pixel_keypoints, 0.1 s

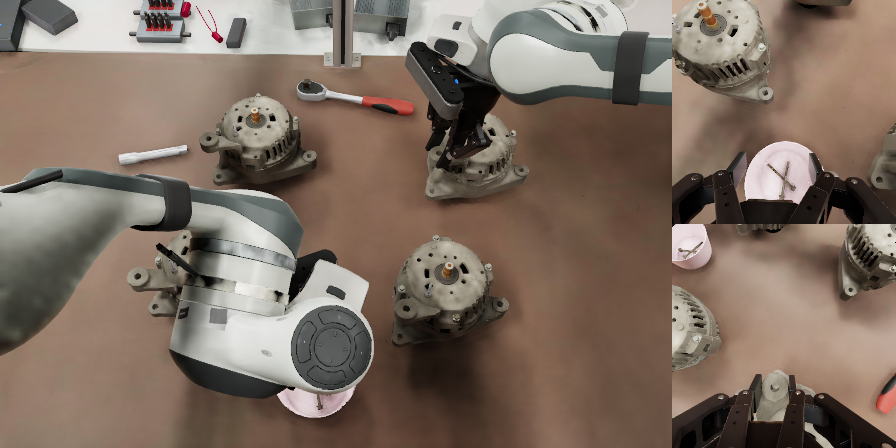R 162 -113 964, -25 60 76, -38 -78 50, 33. L -53 160 848, -14 16 98, 93 -31 18, 74. Camera 911, 0 -54 -84

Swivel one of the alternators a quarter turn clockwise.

R629301503599392514595378498 L458606512481591514412644501
